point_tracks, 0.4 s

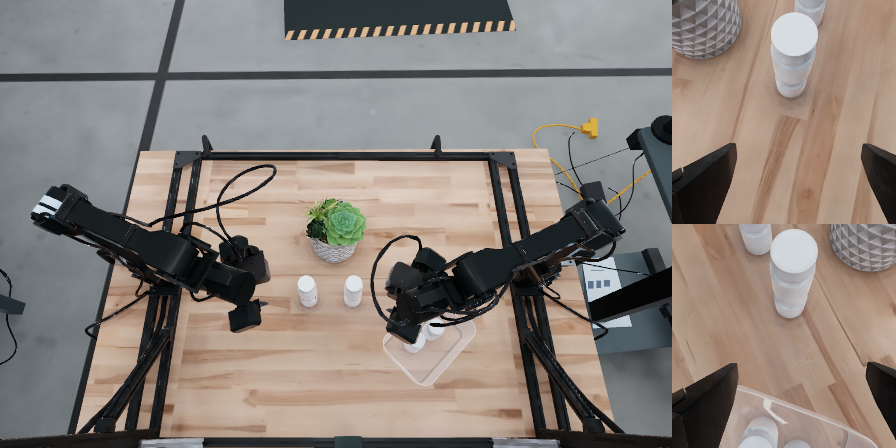R 130 151 886, -43 18 88, 43 -82 38, 67. L -161 136 893, 45 27 85, 24 88 -40, 67. Camera 1060, 0 -41 -91
0: (434.1, 293.7, 0.779)
1: (390.0, 314.6, 0.869)
2: (405.5, 277.8, 0.902)
10: (221.4, 279.1, 0.790)
11: (263.5, 307.7, 0.875)
12: (256.7, 268.9, 0.910)

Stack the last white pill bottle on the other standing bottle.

done
